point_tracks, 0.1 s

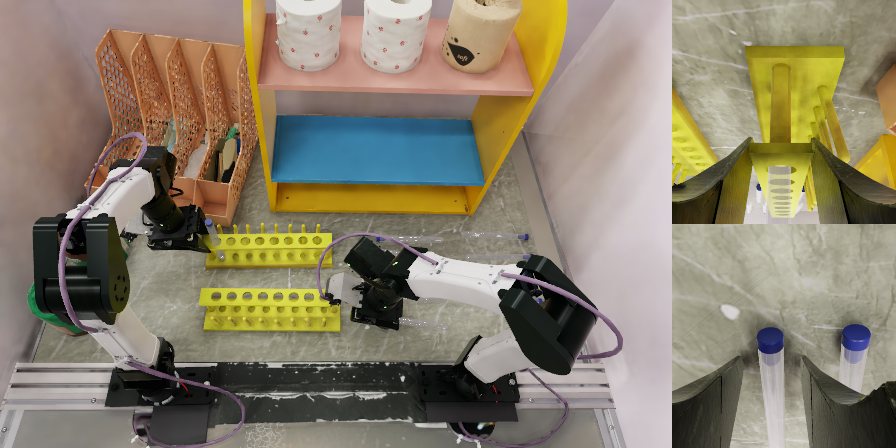R 102 203 967, -23 49 84, 13 -84 52, 38. L -290 40 974, 9 52 85, -3 -85 53, 37. Camera 942, 4 -52 -85
0: (402.4, 298.1, 0.866)
1: (381.8, 330.2, 0.952)
2: (383.8, 304.8, 0.982)
10: (182.3, 212.7, 0.872)
11: (205.1, 231.3, 0.989)
12: (201.9, 253.9, 0.959)

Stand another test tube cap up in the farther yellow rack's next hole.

0: (402.4, 298.1, 0.866)
1: (382.5, 321.7, 0.962)
2: (383.2, 312.9, 0.972)
10: (182.3, 212.6, 0.872)
11: (204.6, 234.9, 0.984)
12: (202.4, 249.9, 0.964)
